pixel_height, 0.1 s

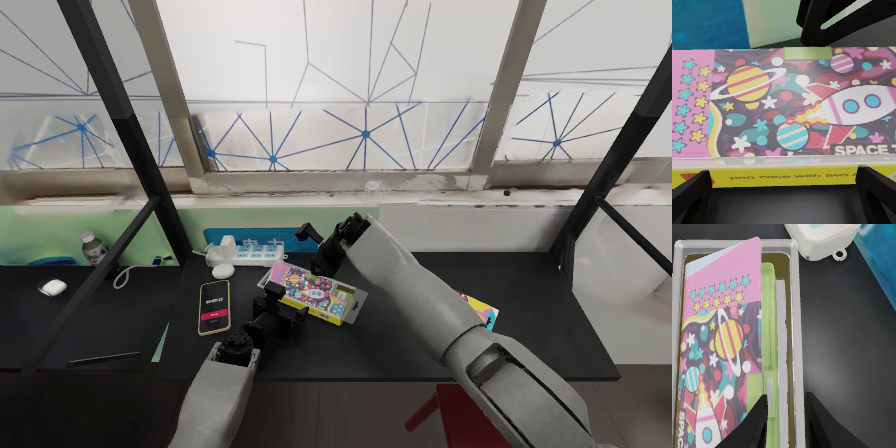R -56 662 602, -49 84 25, 45 -1 89, 24. L -122 712 522, 41 36 84, 90 0 -44, 88. Base. Camera 747, 0 64 76, 100 1 0

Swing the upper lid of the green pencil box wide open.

R316269084500499500501 L290304038501500500500 B500500500
